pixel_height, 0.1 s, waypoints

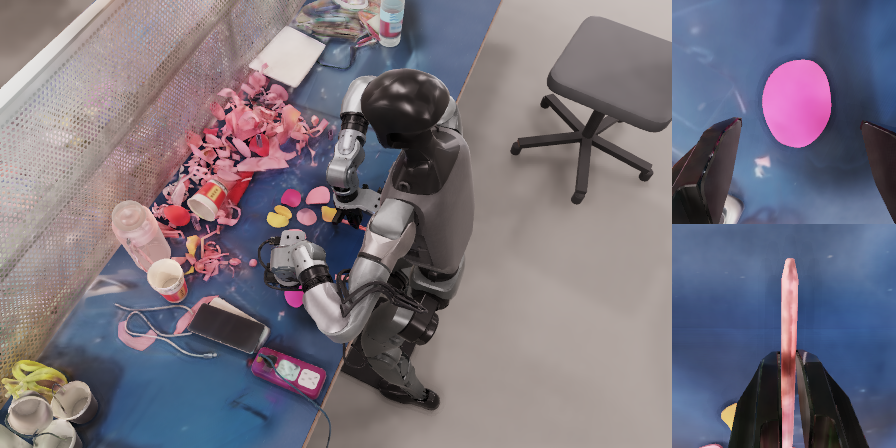R 40 1099 701, 22 97 -10, -43 0 -90, 7. L -98 1103 552, 3 97 22, 100 -2 -7, 65. Camera 1158, -1 84 54, 100 1 0

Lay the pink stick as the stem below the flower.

R356233021501500501493 L296291013501500501499
